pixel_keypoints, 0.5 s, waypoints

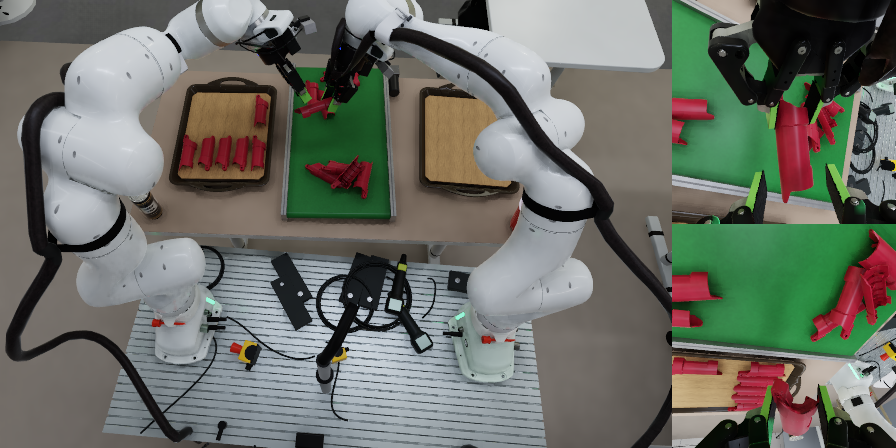R -18 -324 1120, -41 68 61, 38 74 -56, 42. L -86 -335 1086, 47 61 64, 33 55 -77, 57. Camera 1085, 1 -42 -91

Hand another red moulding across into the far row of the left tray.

R512258500492316490495323510 L448270525477332527470320520
